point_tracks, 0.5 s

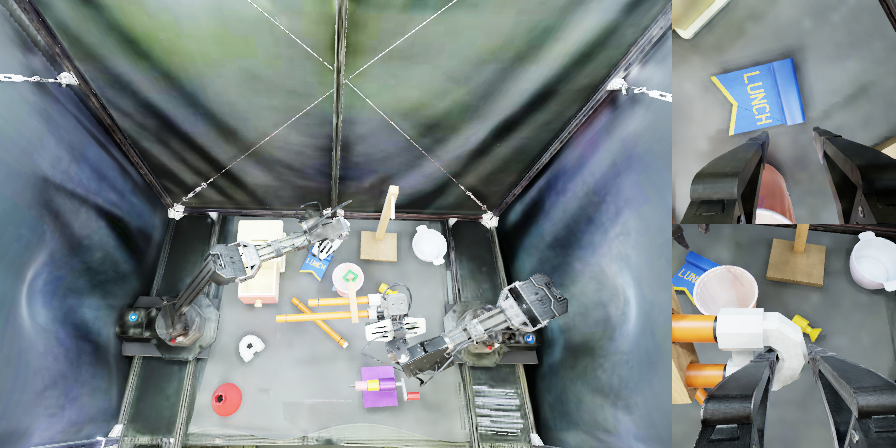R 141 229 998, -7 -39 92, 99 -11 2, 21. L -33 80 1207, -24 29 93, 58 -73 38, 35. Camera 1225, 3 -45 -89
0: (396.9, 336.4, 0.888)
1: (379.9, 308.0, 0.998)
2: (394.8, 306.2, 0.999)
10: (334.6, 238.8, 1.096)
11: (331.0, 241.7, 1.218)
12: (321.3, 254.2, 1.197)

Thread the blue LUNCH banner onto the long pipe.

0: (401.6, 347.9, 0.944)
1: (387.9, 304.2, 1.005)
2: (395.1, 303.0, 1.006)
10: (334.6, 240.1, 1.140)
11: (329.1, 243.9, 1.260)
12: (321.9, 257.5, 1.236)
